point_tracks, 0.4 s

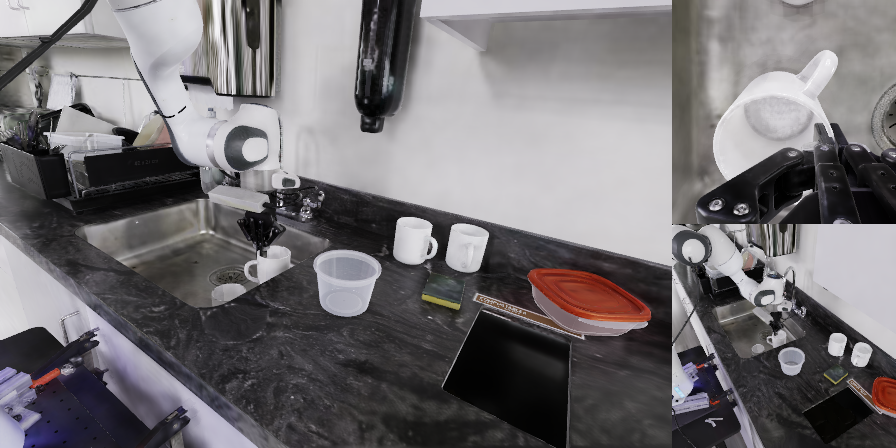R -181 73 831, -5 94 34, -88 -20 43, 5. Camera 497, 7 -93 -36
0: (260.6, 206.7, 0.790)
1: (265.9, 255.1, 0.825)
2: (257.6, 252.6, 0.836)

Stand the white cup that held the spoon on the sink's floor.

0: (261.4, 221.6, 0.807)
1: (265.4, 268.0, 0.845)
2: (259.3, 265.7, 0.854)
